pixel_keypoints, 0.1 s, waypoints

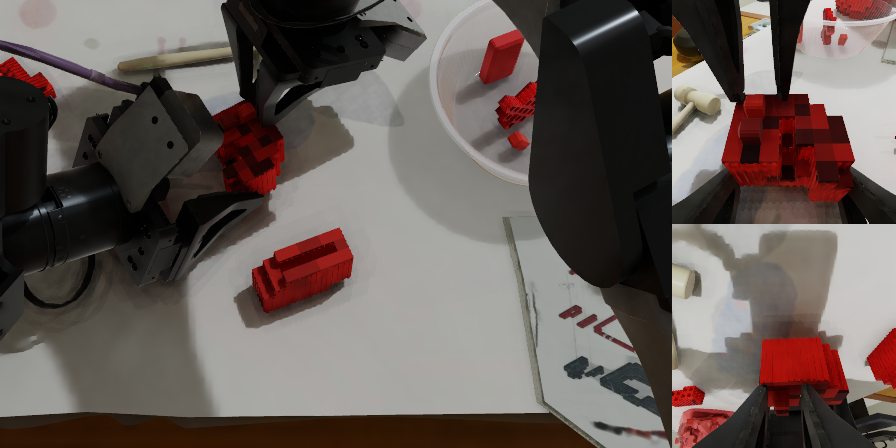R -50 -87 734, -36 59 72, 53 77 -37, 19. L -80 -38 756, 77 -27 58, 52 78 -33, 55. Camera 699, 4 -43 -90

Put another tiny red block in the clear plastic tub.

R482126495403283493428339496 L233485500399446509376391491
